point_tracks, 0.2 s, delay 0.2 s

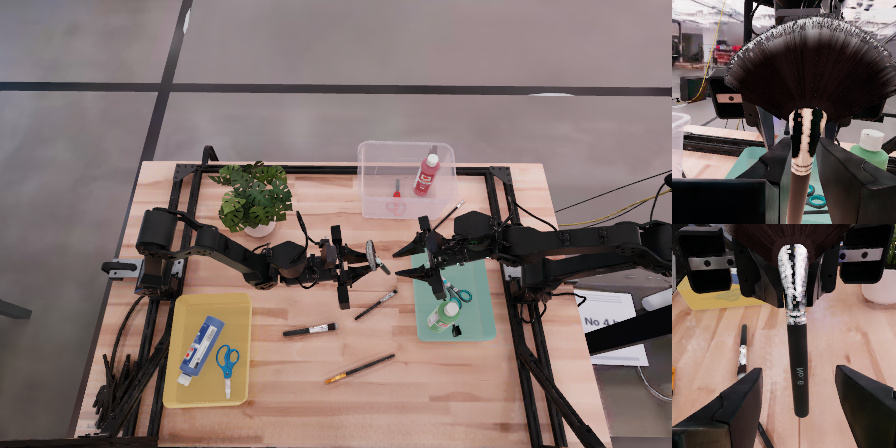R 140 89 902, -92 25 30, -7 -86 50, 38. L 82 84 884, 99 -12 -2, 10 87 -49, 14. Camera 1035, 0 -43 -90
0: (453.9, 252.0, 0.867)
1: (401.2, 276.2, 0.888)
2: (397.5, 252.5, 0.917)
10: (319.1, 269.3, 0.886)
11: (375.0, 269.6, 0.876)
12: (372.8, 255.4, 0.893)

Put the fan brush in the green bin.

0: (434.8, 255.4, 0.880)
1: (382.7, 272.7, 0.910)
2: (381.3, 264.5, 0.919)
10: (319.2, 269.6, 0.886)
11: (374.7, 266.9, 0.879)
12: (373.3, 258.5, 0.889)
